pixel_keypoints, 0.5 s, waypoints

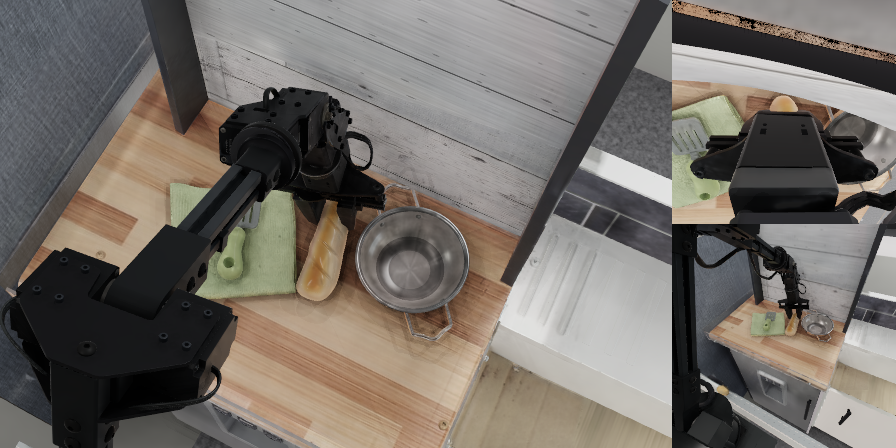R -2 -12 804, 15 46 88, 96 16 -24, 24. Camera 761, 0 -39 -92

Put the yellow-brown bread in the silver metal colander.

R469346470481460471502464478
